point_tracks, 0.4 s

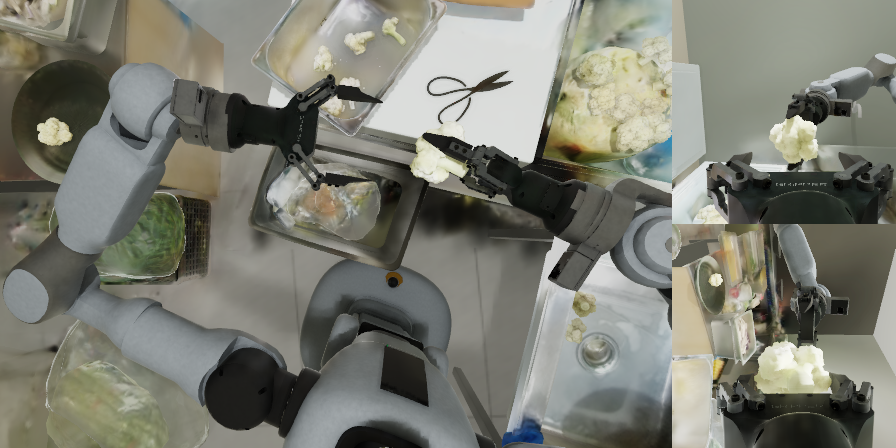R 118 -102 562, -87 -44 20, -20 -6 -98, 82. L 53 -107 556, 99 14 -1, -14 99 0, 101. Camera 1019, -11 -2 -99
0: (514.6, 184.9, 0.538)
1: (426.1, 154.5, 0.612)
2: (426.6, 135.7, 0.512)
10: (285.1, 128.3, 0.558)
11: (370.5, 187.7, 0.556)
12: (383.9, 94.9, 0.556)

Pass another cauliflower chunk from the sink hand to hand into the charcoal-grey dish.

0: (512.4, 183.1, 0.534)
1: (423.4, 151.8, 0.603)
2: (423.7, 134.7, 0.513)
10: (289.0, 126.0, 0.559)
11: (373.1, 187.2, 0.556)
12: (388.3, 93.8, 0.556)
